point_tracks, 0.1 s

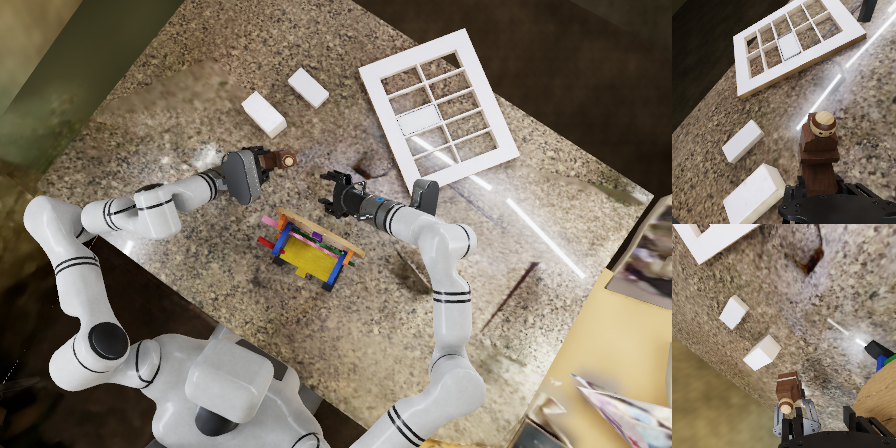R -21 -71 959, -62 -31 72, -8 94 33, 48. L -158 -142 1053, 42 -35 83, 16 93 32, 36. Camera 1163, 1 -11 -99
0: (364.3, 205.8, 0.872)
1: (327.1, 173.5, 0.948)
2: (324.8, 205.1, 0.971)
10: (234.0, 175.2, 0.953)
11: (268.7, 173.1, 1.062)
12: (263.6, 148.8, 1.044)

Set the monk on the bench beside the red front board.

0: (353.9, 201.6, 0.879)
1: (318.9, 169.7, 0.956)
2: (318.0, 201.2, 0.981)
10: (236.8, 178.8, 0.950)
11: (268.9, 168.2, 1.054)
12: (267.5, 159.5, 1.047)
